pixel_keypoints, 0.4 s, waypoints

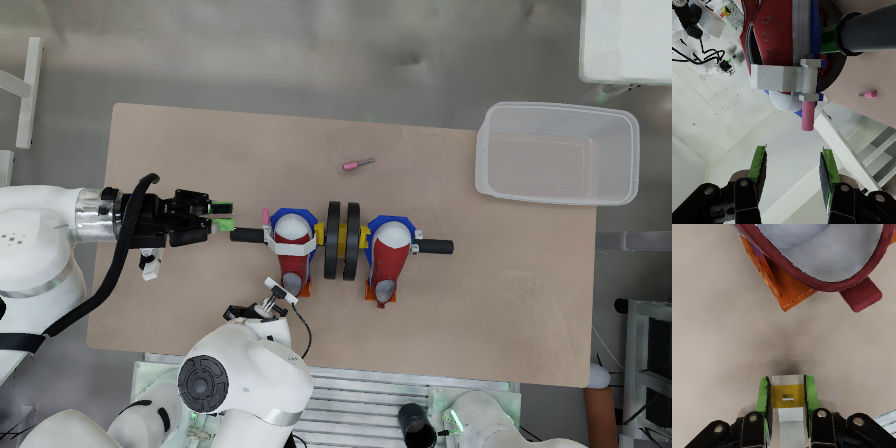R -167 216 762, 0 5 100, 83 55 -3, 27. L -197 -14 614, 94 -2 34, -29 -60 75, 42. Camera 819, 0 -5 -100

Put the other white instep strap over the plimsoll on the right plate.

R401682377414651397422660398 L319489500
